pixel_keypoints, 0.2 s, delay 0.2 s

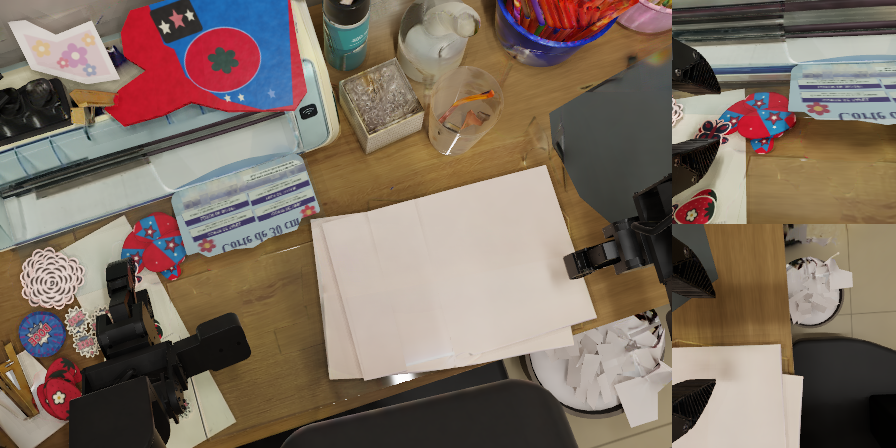R 333 45 1108, -6 20 98, -97 23 -10, 72. L -255 74 1121, -20 -47 86, 24 82 51, 40. Camera 1172, 0 -17 -98

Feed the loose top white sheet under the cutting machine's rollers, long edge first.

R793525503788536503722563502 L298672500304614499289561501
